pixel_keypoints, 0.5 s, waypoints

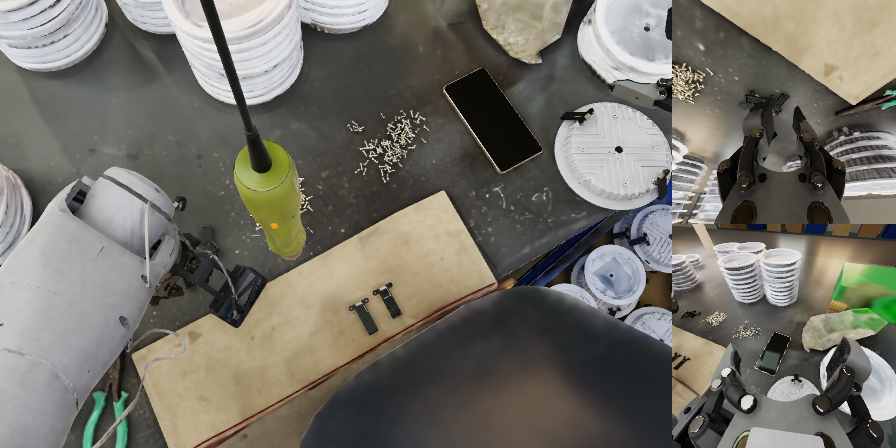R 347 -206 635, -75 -53 39, 63 -74 21, 121. L -206 75 744, 0 28 96, -50 83 -24, 21. Camera 791, 0 -28 -96

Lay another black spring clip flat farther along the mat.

L317547504340596503349558504
